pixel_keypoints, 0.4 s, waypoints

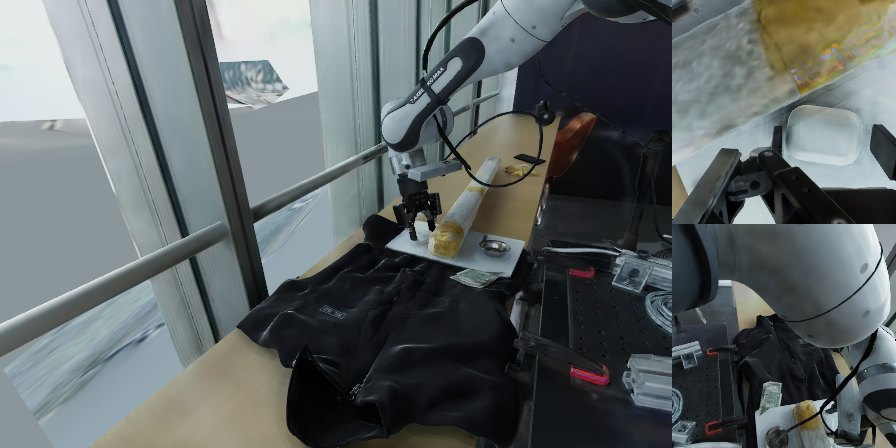R 233 28 862, 24 96 13, -85 27 -44, 67. Camera 404, -8 -90 -42

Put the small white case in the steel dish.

R577452501596510502575524507
